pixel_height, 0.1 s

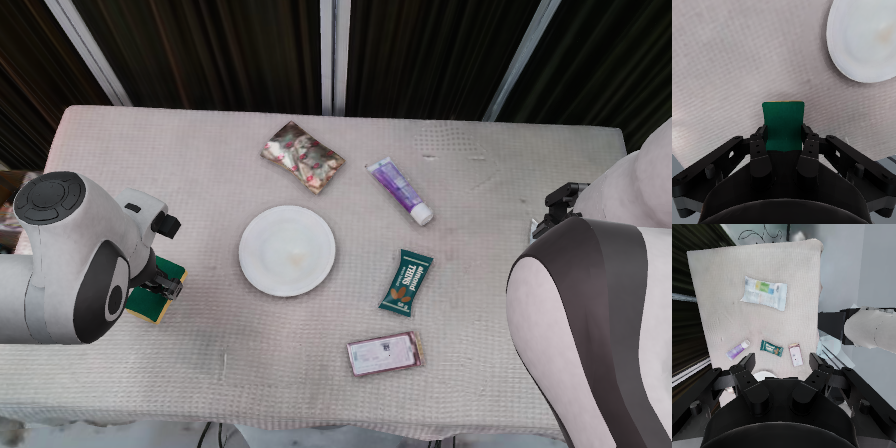R 234 514 154, 0 100 5, -6 5 -100, 85. L -291 776 213, -1 100 -1, 91 1 -41, 48. Camera 848, 1 92 38, 100 -1 0

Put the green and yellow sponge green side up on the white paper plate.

L179273097500499499460
